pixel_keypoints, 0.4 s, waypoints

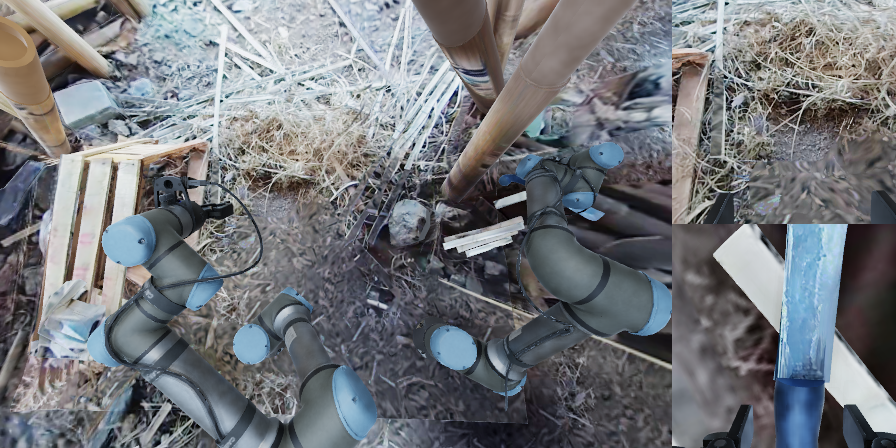R 777 -166 1111, 2 12 99, -39 91 -10, 62. L -328 -51 748, 2 -28 96, 100 -1 -2, 87. Camera 1141, -4 -25 -97

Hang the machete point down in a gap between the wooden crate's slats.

R715426518694432515692446518
